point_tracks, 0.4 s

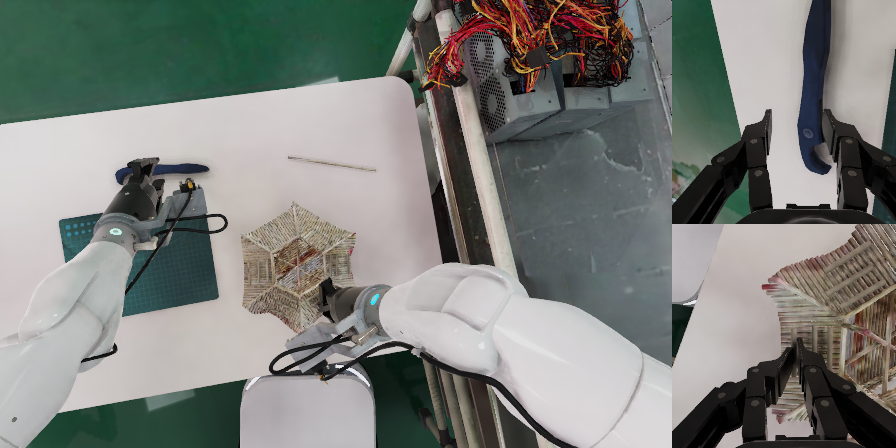R -18 154 722, -32 19 93, -54 -84 -1, 4. L -351 -103 788, -16 -50 85, 1 86 51, 41. Camera 865, 7 -7 -100
0: (349.3, 310.4, 0.610)
1: (329.6, 315.4, 0.722)
2: (322.5, 304.4, 0.722)
10: (140.9, 198.7, 0.686)
11: (159.8, 185.7, 0.804)
12: (152.6, 156.6, 0.773)

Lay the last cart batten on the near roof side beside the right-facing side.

0: (348.8, 310.9, 0.613)
1: (331.5, 318.9, 0.725)
2: (319.7, 301.0, 0.724)
10: (140.9, 198.7, 0.686)
11: (159.8, 185.8, 0.804)
12: (152.6, 156.6, 0.773)
